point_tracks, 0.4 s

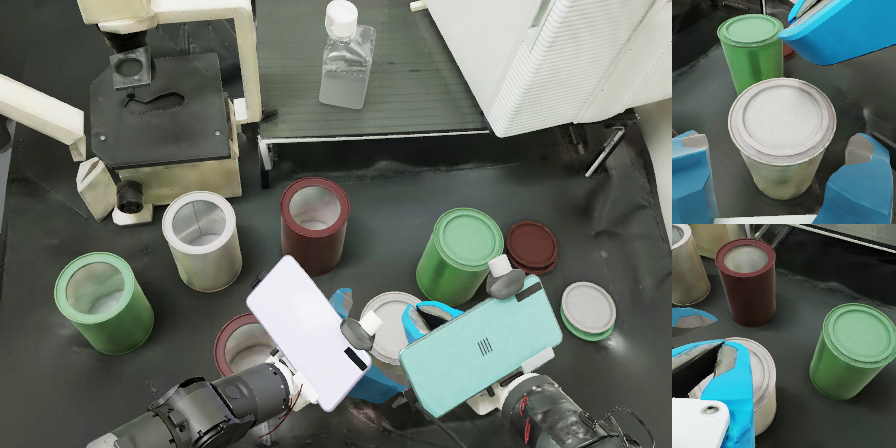R 100 111 757, -41 -32 85, 88 -38 28, 0. L 50 157 808, 63 -11 77, 57 74 -36, 94. Camera 923, 7 -48 -88
0: (477.2, 366.3, 0.654)
1: (411.1, 318.7, 0.754)
2: (424.9, 311.7, 0.759)
10: (313.2, 371.6, 0.716)
11: (400.2, 380.8, 0.788)
12: (348.9, 309.8, 0.829)

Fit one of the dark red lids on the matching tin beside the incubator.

0: (495.2, 347.9, 0.660)
1: (436.2, 297.7, 0.764)
2: (450.7, 292.9, 0.768)
10: (293.6, 366.5, 0.674)
11: (387.6, 375.2, 0.746)
12: (333.6, 301.1, 0.786)
